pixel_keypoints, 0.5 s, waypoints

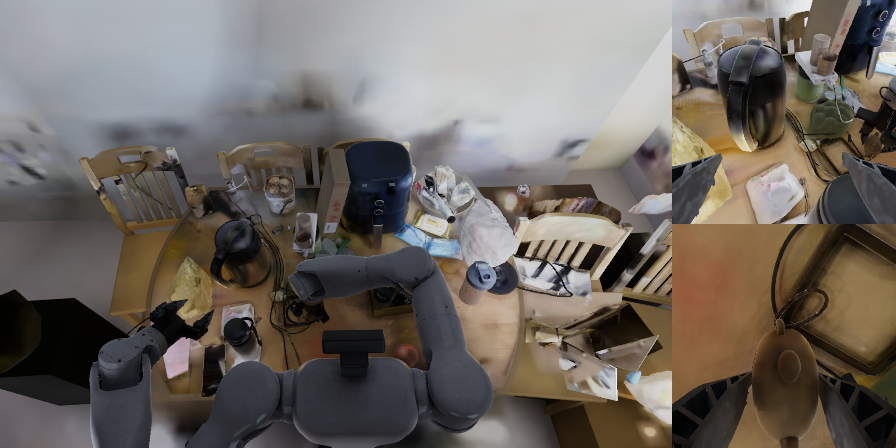R -67 295 1311, 2 55 83, -59 -67 46, 40. L -365 225 1054, 33 -32 89, 93 27 -24, 83. Camera 1300, -2 -55 -83

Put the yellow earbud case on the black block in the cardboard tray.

R507578455509606466506599452
